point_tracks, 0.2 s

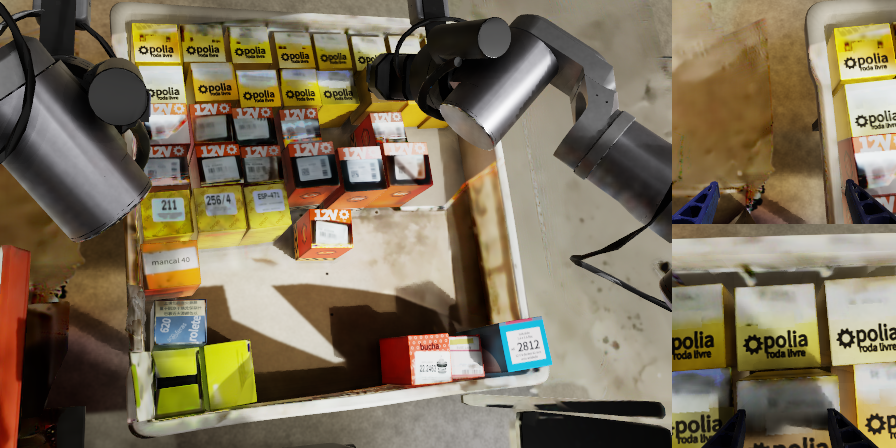R 69 -198 869, -34 -28 90, 94 -7 34, 44. L -265 -138 661, -29 -34 89, 95 0 31, 70. Camera 845, 31 -24 -92
0: (428.8, 86.1, 0.761)
1: (365.3, 78.3, 0.858)
2: (408.4, 78.8, 0.880)
10: (69.8, 111.8, 0.554)
11: (125.5, 93.2, 0.675)
12: (31.7, 87.1, 0.647)

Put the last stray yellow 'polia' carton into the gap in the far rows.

0: (424.1, 91.5, 0.775)
1: (364.5, 83.2, 0.873)
2: (402.6, 83.4, 0.892)
10: (69.6, 111.3, 0.554)
11: (125.1, 92.8, 0.675)
12: (31.7, 86.8, 0.647)
